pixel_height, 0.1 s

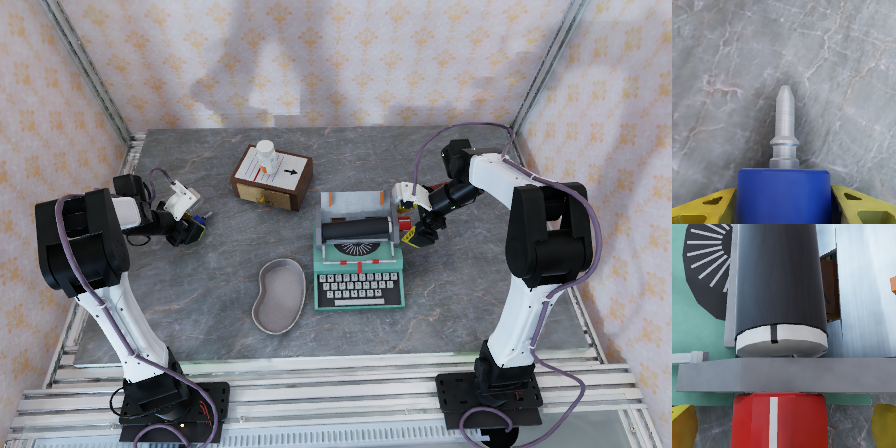R 167 766 516, -64 76 -4, -5 1 100, 75. L -343 848 565, 43 76 48, 74 0 -67, 34. Camera 866, 1 83 56, 100 -1 0

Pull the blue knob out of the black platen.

R405224099500500500460 L195225018500500500528
